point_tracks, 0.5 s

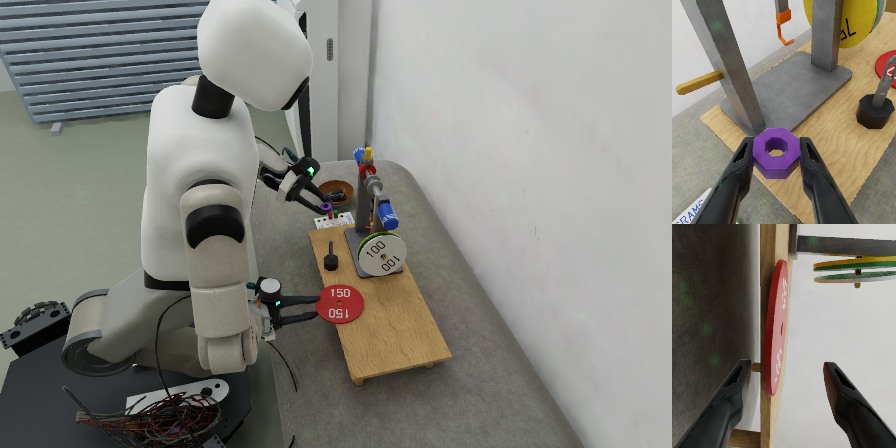R -45 170 943, 94 -13 32, 11 -77 -63, 45. L -25 -40 1089, 82 56 -12, -53 66 -54, 26. Camera 827, 0 -75 -66
0: (255.3, 318.4, 0.905)
1: (312.6, 317.4, 0.964)
2: (315.0, 296.6, 0.923)
10: (284.3, 178.9, 1.102)
11: (320.0, 213.2, 1.076)
12: (330.5, 200.8, 1.101)

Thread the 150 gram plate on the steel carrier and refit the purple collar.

0: (262.0, 316.3, 0.909)
1: (319.0, 314.7, 0.965)
2: (321.4, 295.0, 0.927)
10: (284.1, 179.0, 1.103)
11: (322.9, 209.7, 1.084)
12: (327.5, 204.3, 1.094)
